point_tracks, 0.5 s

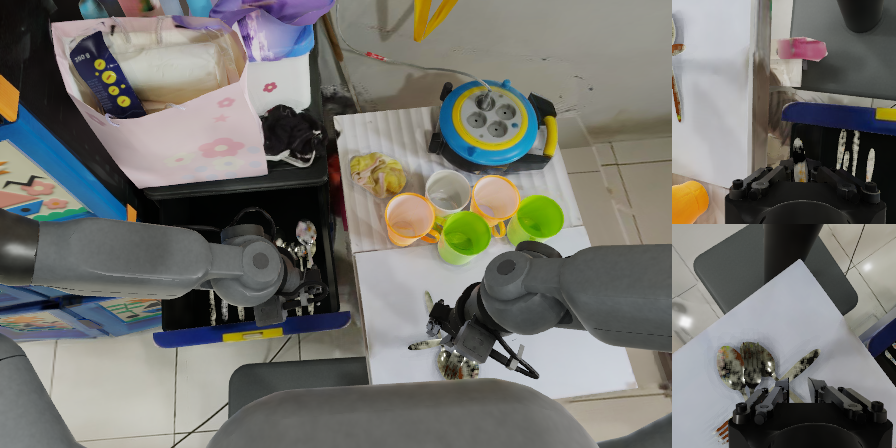R 171 194 899, -15 38 91, -86 -51 7, 23. L -37 122 968, 31 24 92, -93 26 25, 14. Camera 976, 0 -36 -93
0: (462.7, 322.7, 0.790)
1: (447.6, 344.3, 0.898)
2: (425.4, 330.9, 0.901)
10: (290.4, 281.5, 0.858)
11: (307.6, 292.7, 0.973)
12: (324.6, 288.4, 0.964)

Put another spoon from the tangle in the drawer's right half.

0: (467.3, 326.3, 0.789)
1: (450.3, 347.8, 0.897)
2: (428.5, 333.6, 0.900)
10: (286.7, 277.1, 0.865)
11: (306.8, 288.0, 0.978)
12: (316.8, 285.5, 0.973)
